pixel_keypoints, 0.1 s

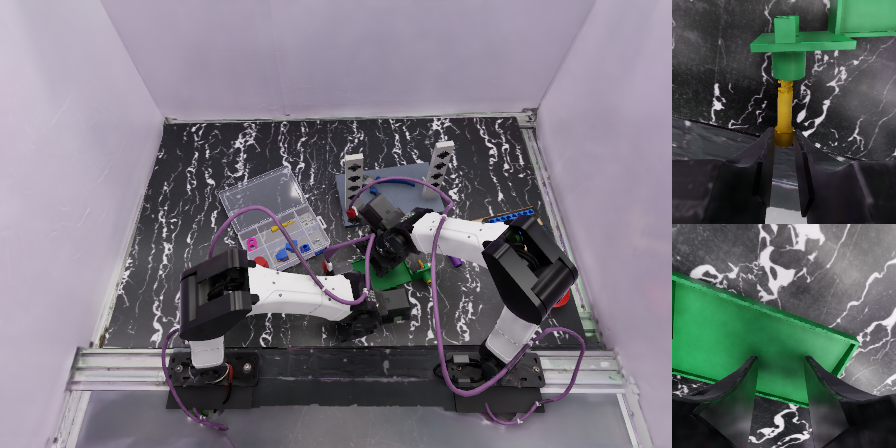R 118 101 1007, -20 26 95, 76 -57 31, 41. L 36 236 916, -8 22 97, 95 -27 14, 15. Camera 939, -2 -51 -86

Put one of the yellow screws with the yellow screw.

R565551511539576509559552511 L527668496525662496513668497
